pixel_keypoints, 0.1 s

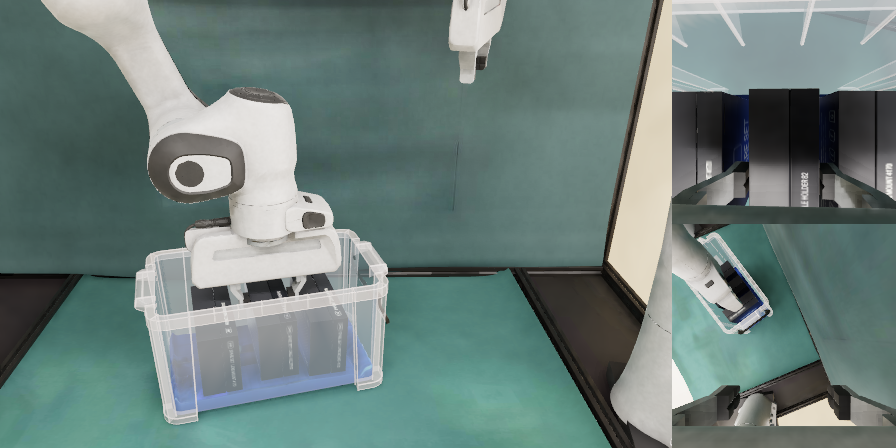R 188 -213 821, 1 90 43, 37 -40 84, 78. L -94 102 842, 0 91 42, 97 -11 23, 53. Camera 563, 0 -91 -42

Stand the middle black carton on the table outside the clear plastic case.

R645133500630277500643258500 L423422472452541473402550473
